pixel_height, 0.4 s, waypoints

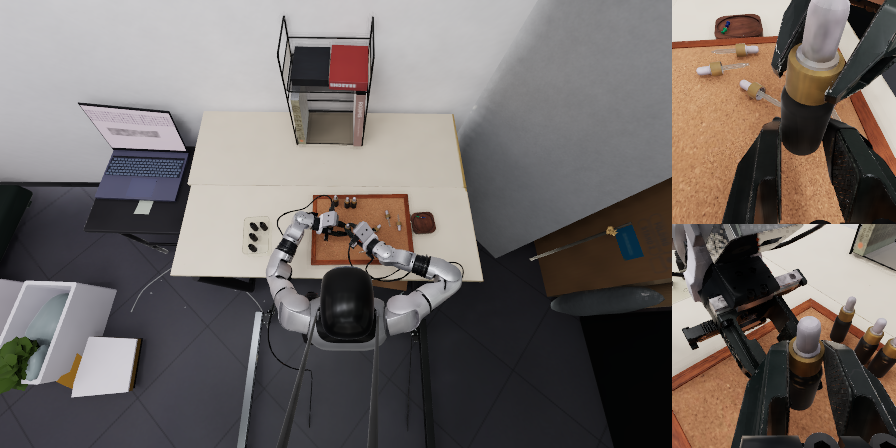R 33 895 329, -68 32 67, 68 -7 73, 19. L 28 938 332, 92 38 -9, -9 -1 -100, 22. Camera 1045, -1 93 36, 100 1 0

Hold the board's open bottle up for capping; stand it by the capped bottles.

R349228149500540501481 L347231107500500500478
